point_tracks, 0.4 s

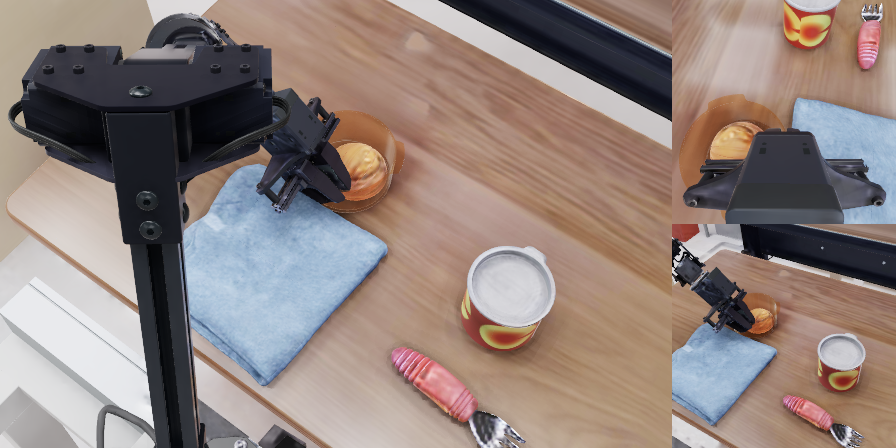R -5 -31 687, 61 62 49, -43 78 -45, 6. Camera 619, 0 -50 -87
0: (231.9, 84.1, 0.627)
1: (336.1, 174.2, 0.693)
2: (322.5, 198.2, 0.681)

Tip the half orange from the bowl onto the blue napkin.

0: (223.6, 60.5, 0.609)
1: (328.4, 159.4, 0.673)
2: (317.7, 177.8, 0.664)
